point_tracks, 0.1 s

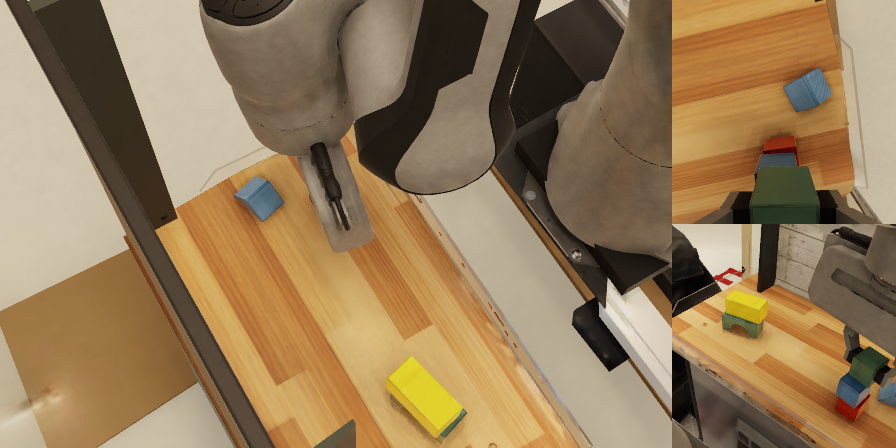R -10 -53 862, 14 35 93, -31 -87 38, 29. Camera 851, 0 -41 -91
0: (300.1, 99.4, 0.751)
1: (333.4, 187.5, 0.853)
2: (316.0, 140.1, 0.871)

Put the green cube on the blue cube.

0: (305.2, 99.1, 0.751)
1: (338.1, 185.7, 0.853)
2: (321.9, 141.8, 0.870)
